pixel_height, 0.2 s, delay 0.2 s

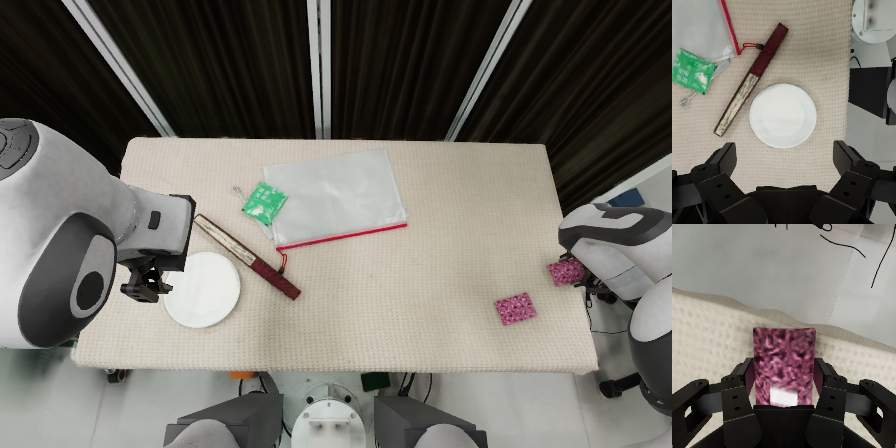R 576 841 209, 0 100 1, 26 1 -97, 51. L -254 557 155, -1 100 3, -4 3 -100, 85. Camera 874, 1 93 36, 100 -1 0

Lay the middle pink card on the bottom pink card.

R546292047498500500499
